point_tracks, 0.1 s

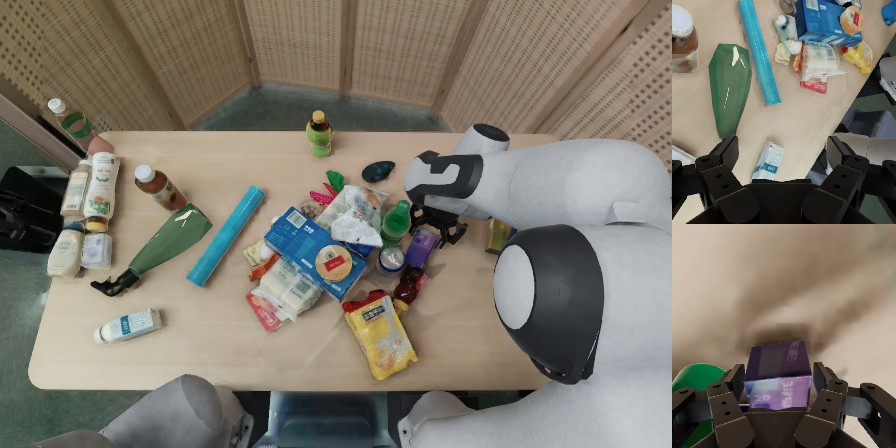R 228 34 920, -18 62 76, 86 47 -18, 62. L -503 5 634, 57 39 72, 59 41 -69, 79. Camera 907, 0 -36 -93
0: (445.5, 206.2, 0.829)
1: (411.6, 229.7, 0.928)
2: (441.0, 245.3, 0.913)
10: (-44.4, 195.9, 0.547)
11: (48.1, 239.4, 0.600)
12: (45.7, 215.6, 0.668)

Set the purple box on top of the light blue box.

0: (444.7, 207.2, 0.831)
1: (417.4, 233.9, 0.927)
2: (433.5, 242.6, 0.919)
10: (-44.4, 196.0, 0.547)
11: (48.1, 239.6, 0.600)
12: (45.7, 215.6, 0.668)
